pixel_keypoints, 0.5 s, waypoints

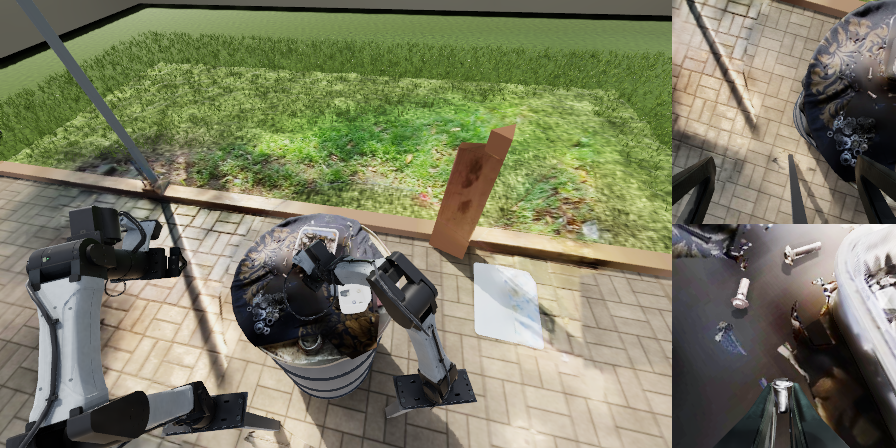R -100 191 949, -49 29 82, 51 -67 54, 13. L -425 101 649, -4 17 98, 99 -9 5, 98. Camera 877, -3 -63 -78

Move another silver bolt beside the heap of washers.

R475592420463588447467583436 L291560500
